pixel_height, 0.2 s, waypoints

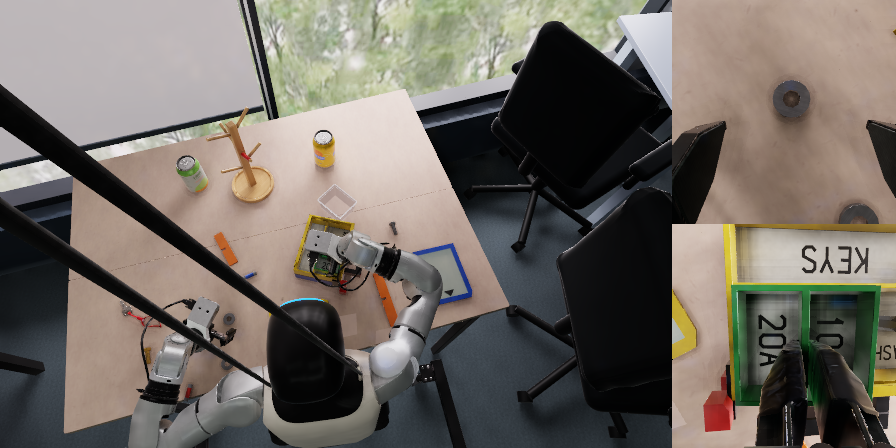R -32 952 396, -36 91 20, 25 -11 96, 4. L -307 987 240, 22 83 52, 92 0 -39, 81. Camera 1041, -2 89 46, 100 2 0

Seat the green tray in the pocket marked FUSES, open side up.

R331261080489499502496 L219324054500500500501
